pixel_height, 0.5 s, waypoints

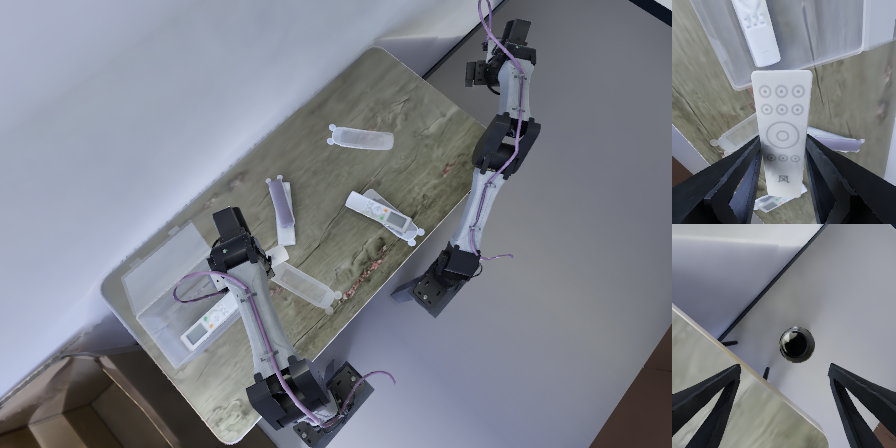R 459 890 712, 12 88 47, 99 -11 -6, 88. L -195 830 122, -12 99 5, -48 -10 87, 42. Camera 990, 0 96 27, 100 0 0

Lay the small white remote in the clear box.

R425091085473431488499 L184294159515474507487
